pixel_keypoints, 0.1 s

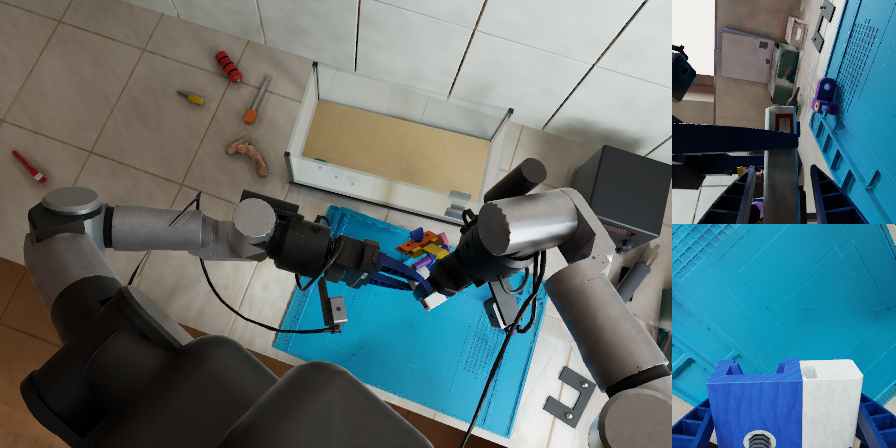R 172 98 950, -23 39 89, -83 40 -39, 86. L 125 93 944, 95 30 11, -23 39 89, 38. Camera 1055, 0 -27 -96

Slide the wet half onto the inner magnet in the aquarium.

R634552500617575492588601508 L508553500570594502583576497
